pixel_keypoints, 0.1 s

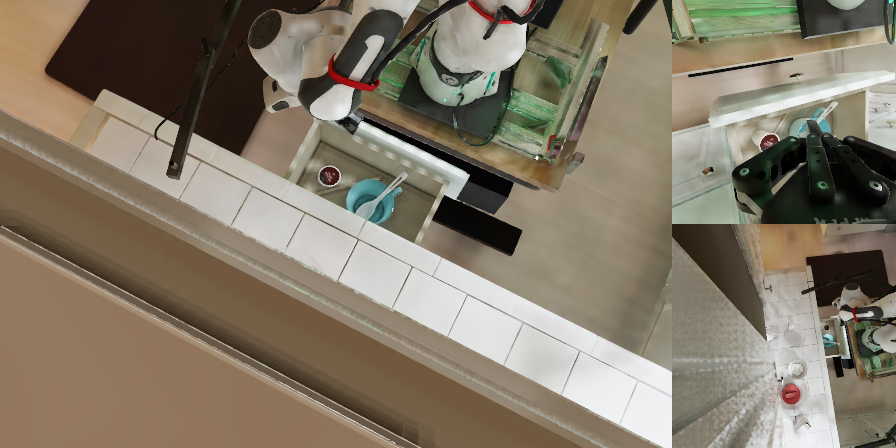R 30 -187 1607, 42 35 84, 73 42 -54, 0. Camera 1516, 0 -22 -98

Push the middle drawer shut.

R490277508514315508522320508
